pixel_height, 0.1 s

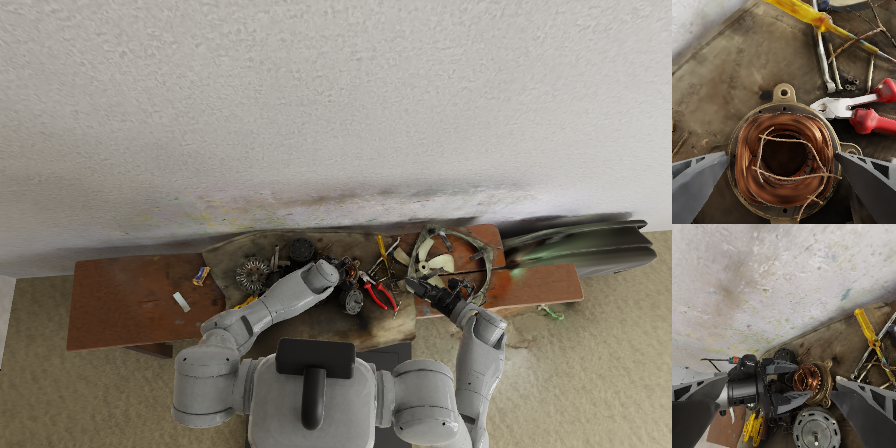R 253 1236 224, -68 39 62, 56 82 9, 79. L 41 1424 296, 33 90 28, 65 0 -76, 78. Camera 1494, 1 95 32, 100 -1 0

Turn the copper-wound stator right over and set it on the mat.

R413282258500500500500 L344272063500500500500
